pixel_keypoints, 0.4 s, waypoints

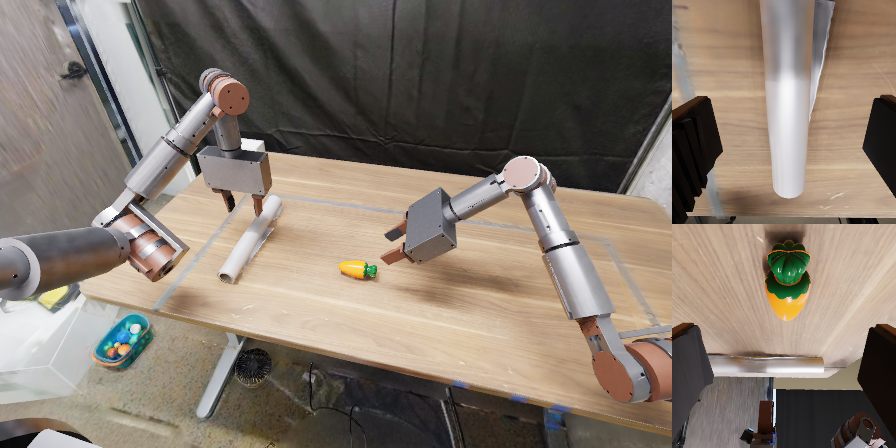R 118 48 692, -66 46 59, -22 63 -74, 64. L -220 -40 773, 0 76 65, 97 15 -18, 64. Base. Head 14 40. Camera 592, 0 -76 -65

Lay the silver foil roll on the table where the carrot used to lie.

done
